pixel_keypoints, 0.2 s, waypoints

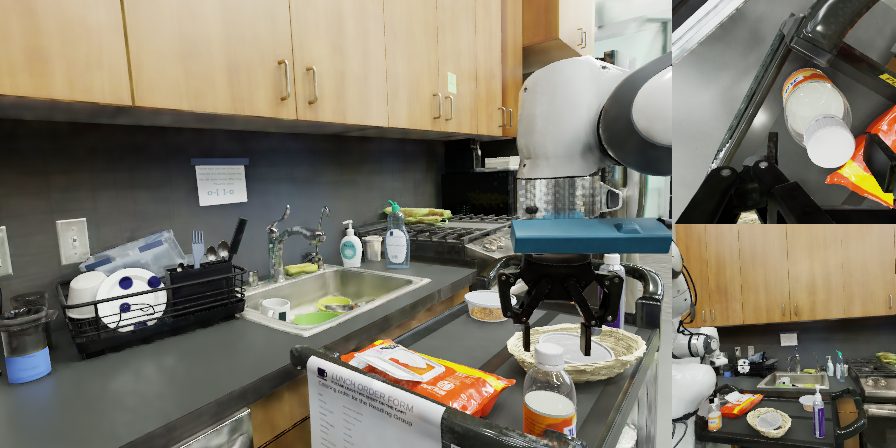R 277 155 515, 6 99 12, -95 2 30, 63. Camera 377, -6 -99 -12

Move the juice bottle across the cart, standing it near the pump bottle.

R713555504748696504680690502
